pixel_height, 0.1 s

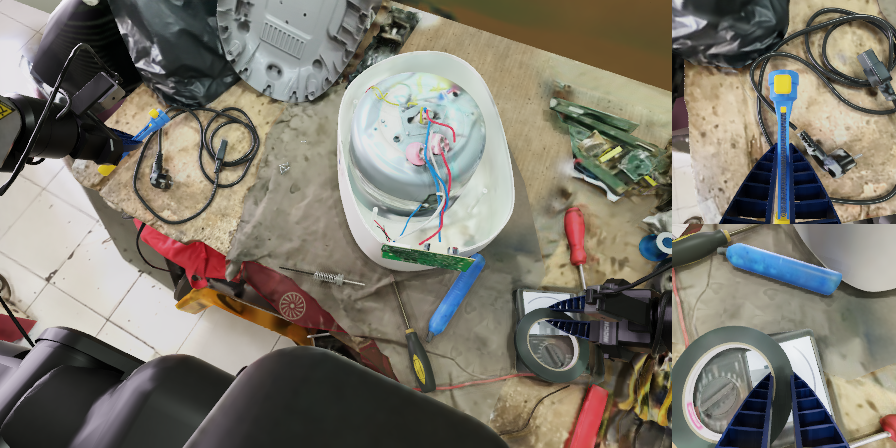R 375 715 81, -56 82 15, 27 0 96, 15. L -392 700 408, 32 87 38, 76 -1 -64, 10. Camera 769, 0 95 33, 100 0 0

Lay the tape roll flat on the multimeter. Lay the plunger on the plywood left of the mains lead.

R555316053500500500485 L114129063500487500490
